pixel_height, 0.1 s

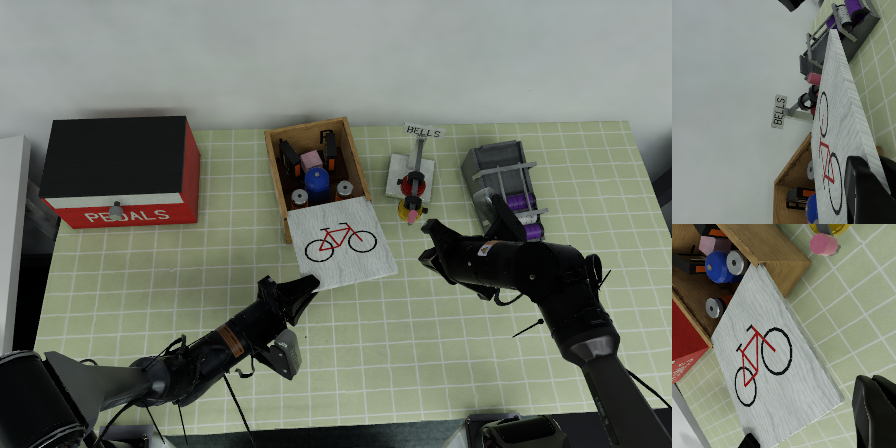R 167 702 269, -41 84 37, 67 55 -50, 0. L -9 744 235, 76 14 63, 8 95 -31, 6. Camera 909, 4 91 42, 100 -4 0

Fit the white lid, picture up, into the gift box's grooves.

R429257207 L311287159501500502499
